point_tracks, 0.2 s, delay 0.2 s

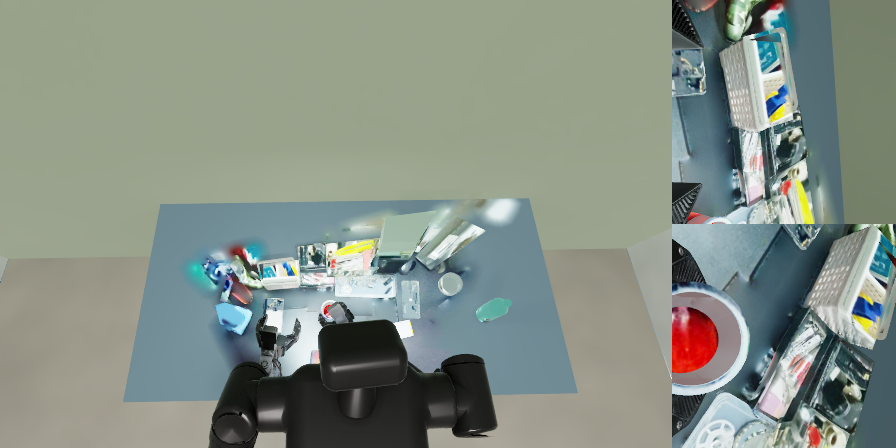R -28 343 1464, -39 -21 90, 81 -54 22, 69. L -194 335 1347, 10 -51 85, 99 12 -4, 103. Camera 1516, 0 -39 -92
0: (341.1, 323.9, 1.356)
1: (319.8, 316.9, 1.454)
2: (338.1, 303.6, 1.474)
10: (274.9, 341.3, 1.244)
11: (299.5, 317.8, 1.344)
12: (266.4, 313.3, 1.349)

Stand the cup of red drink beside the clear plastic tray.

0: (341.1, 323.5, 1.356)
1: (316.3, 319.2, 1.450)
2: (341.4, 300.8, 1.478)
